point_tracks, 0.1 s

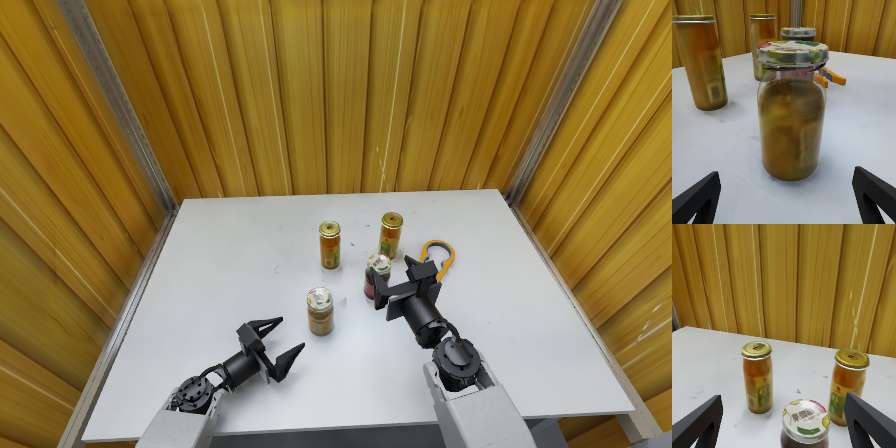R 109 85 659, -36 -65 67, 93 -25 26, 74. L -104 242 732, 76 -41 51, 65 53 -54, 81. Base. Camera 747, 0 -71 -70
0: (423.3, 317.6, 0.578)
1: (369.4, 273.9, 0.647)
2: (411.7, 260.4, 0.671)
10: (239.9, 368.2, 0.671)
11: (302.7, 350.7, 0.705)
12: (276.3, 318.1, 0.760)
base: (0.000, 0.000, 0.000)

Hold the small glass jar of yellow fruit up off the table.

0: (422.9, 315.6, 0.580)
1: (369.0, 272.3, 0.649)
2: (411.3, 258.8, 0.673)
10: (244.0, 367.4, 0.676)
11: (306.3, 350.5, 0.710)
12: (280.0, 318.0, 0.765)
